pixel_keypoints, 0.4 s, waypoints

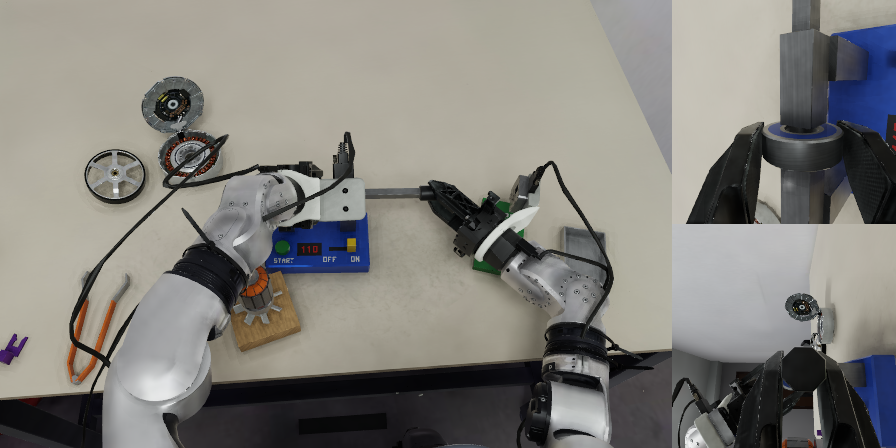R 128 -42 697, -68 -63 37, 0 50 87, 19. L -24 -40 693, 34 -9 94, 1 100 9, 42. Camera 687, 0 -50 -87

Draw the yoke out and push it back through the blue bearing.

R667542500597441503593463497 L441459501482468498482445504
